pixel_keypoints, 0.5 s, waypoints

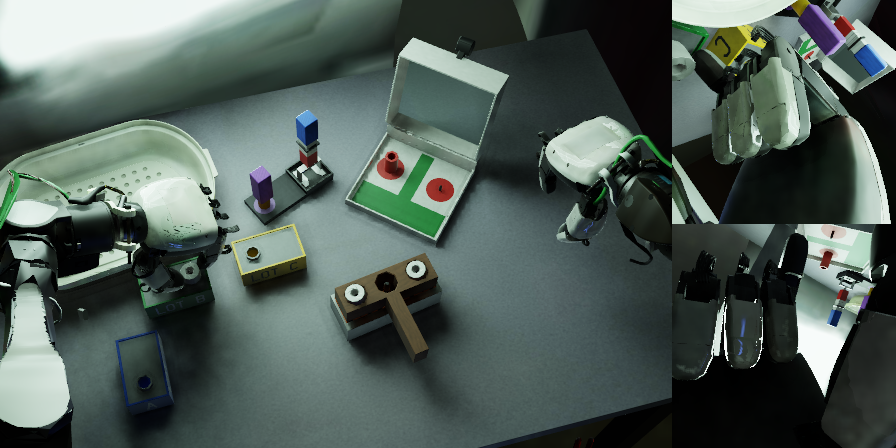R 283 -20 1060, -56 46 69, 22 89 -41, 50, tips 41 110 70, 45 35 76, 24 75 5, 38 73 -10, 51 70 -25. L -187 61 1073, 30 78 55, 81 -51 28, 23, tips 35 -93 74, 37 -44 77, 22 -73 12, 37 -72 -1, 51 -71 -14. Camera 1008, 0 -50 -87

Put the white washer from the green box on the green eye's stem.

R795408500710442500729519498t500499500i500500500 L338441477381553475364566480
